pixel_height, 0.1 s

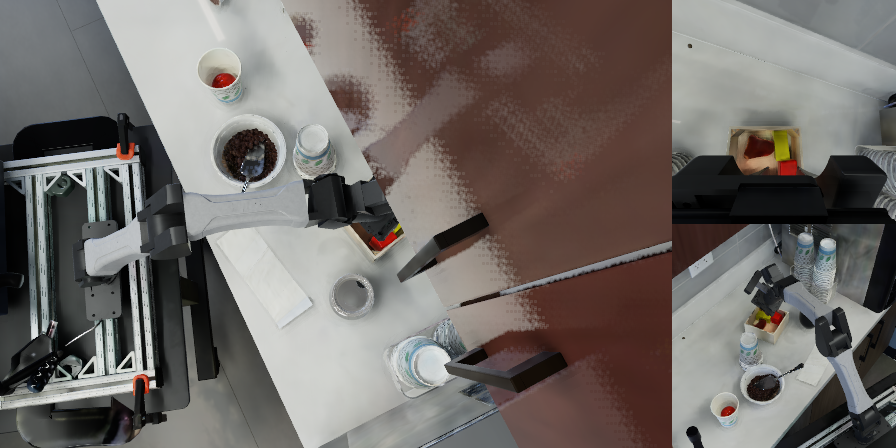R 102 1152 228, 55 81 20, 60 -22 -77, 42. Camera 1246, 1 98 19, 100 -1 0

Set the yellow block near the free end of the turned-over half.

R393216072501500498499
